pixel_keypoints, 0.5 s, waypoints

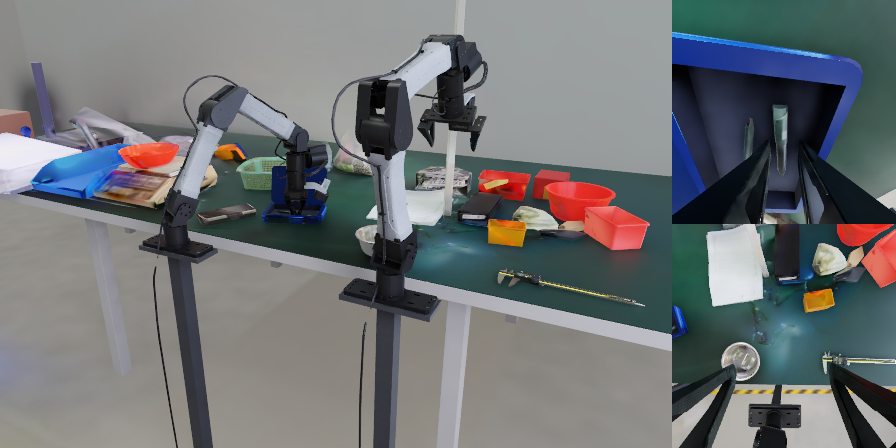R 279 -194 1235, 19 69 70, 89 17 -42, 98. L -121 -30 1597, 0 94 35, -1 35 -94, 31. Camera 559, -1 -93 -36

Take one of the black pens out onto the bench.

R614315500592376500640383500 L460432502461491505461485499
